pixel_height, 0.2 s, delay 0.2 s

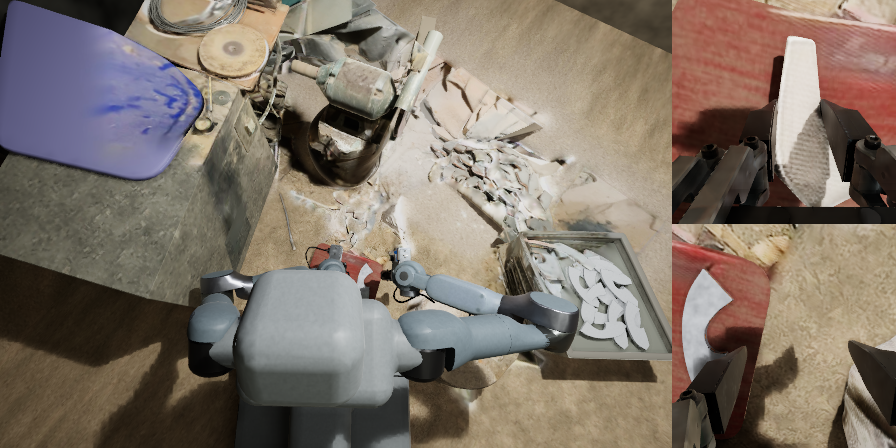R 211 1250 178, 1 99 14, 100 -1 -3, 68. L -12 1336 241, 4 96 28, 99 1 -17, 28. Camera 1421, -1 96 30, 100 1 0

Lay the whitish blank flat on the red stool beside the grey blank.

R394276171500500500499 L337267073499502499472
